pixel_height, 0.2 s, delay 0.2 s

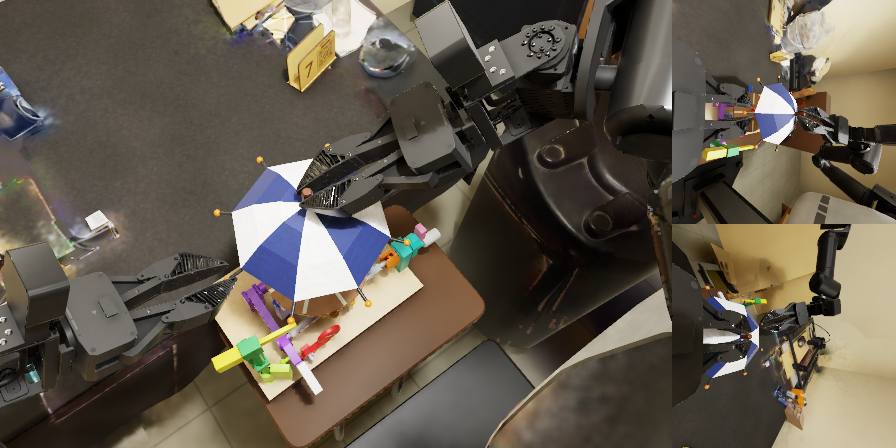R -28 497 264, -85 50 -19, -22 0 98, 12. L -124 561 199, 73 46 51, 58 0 -82, 16. Camera 787, 0 91 42, 100 0 0

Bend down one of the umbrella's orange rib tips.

R309196291500500500488 L200286238500500500501
